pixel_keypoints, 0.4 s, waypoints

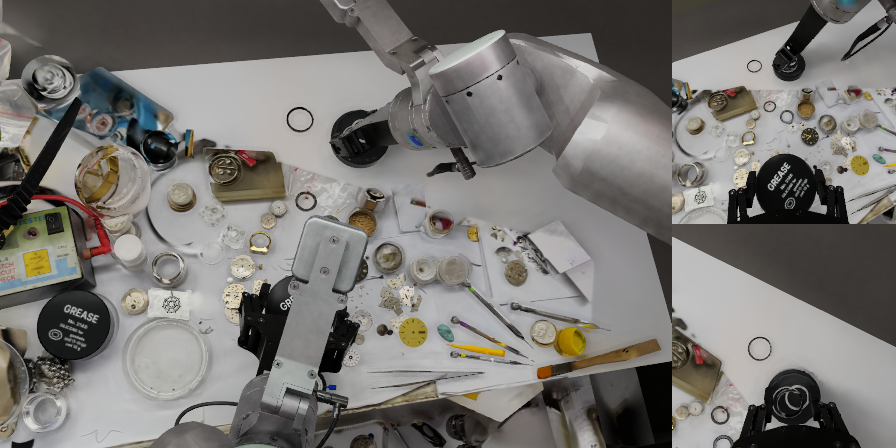R 26 -101 728, -34 -6 94, 80 -55 26, 40. L -32 77 618, 7 -39 92, 96 27 4, 64. Camera 702, 12 -27 -96

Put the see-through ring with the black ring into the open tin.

R575342498505375500545336497 L447748500489637499442618501
